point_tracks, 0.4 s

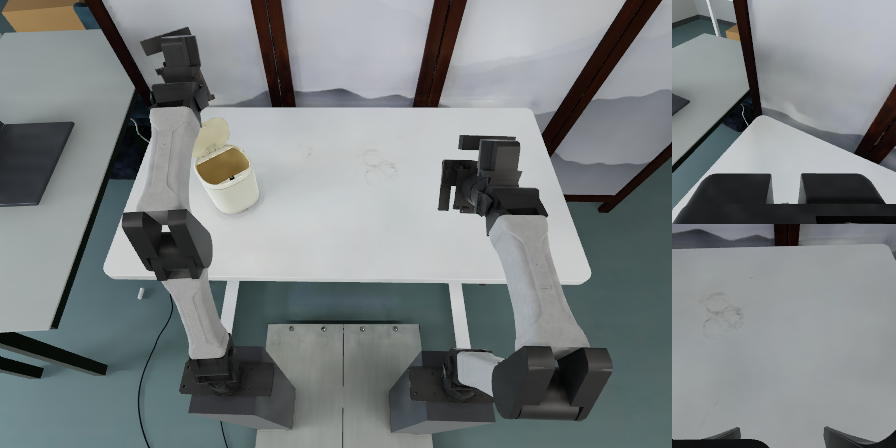R 269 -48 800, 5 -26 96, 100 4 -4, 74. L -329 -286 852, -42 -45 79, 88 -42 23, 0. Camera 869, -2 -52 -86
0: (479.2, 215.0, 0.684)
1: (439.2, 200.9, 0.802)
2: (483.4, 202.4, 0.798)
10: (198.4, 109.5, 0.756)
11: (196.2, 97.4, 0.854)
12: (187.7, 100.3, 0.849)

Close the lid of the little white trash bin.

0: (479.2, 215.1, 0.684)
1: (439.2, 201.0, 0.802)
2: (483.4, 202.4, 0.798)
10: (209.4, 128.6, 0.792)
11: (206.8, 119.5, 0.894)
12: (198.7, 122.4, 0.889)
